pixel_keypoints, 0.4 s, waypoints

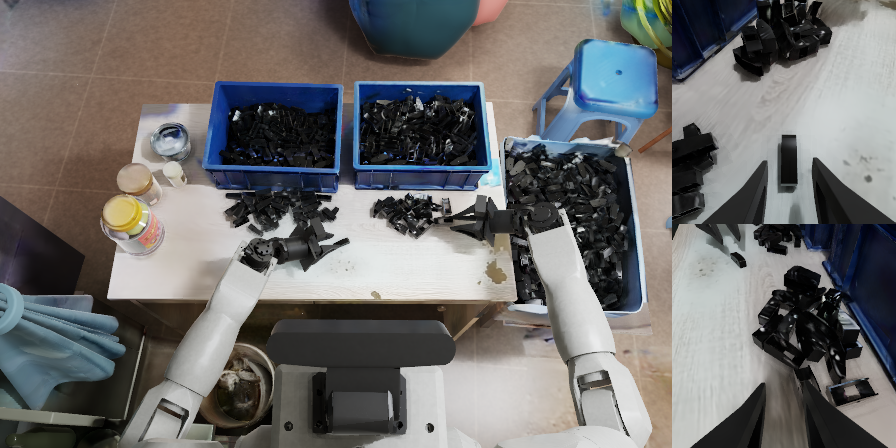R 297 -2 1299, -84 3 54, 21 -91 37, 27. L -9 45 1311, 81 -12 57, 39 84 -37, 30. Camera 1268, -2 -38 -92

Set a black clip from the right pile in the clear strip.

R665468523618495517616474515 L455538501500537503492515501
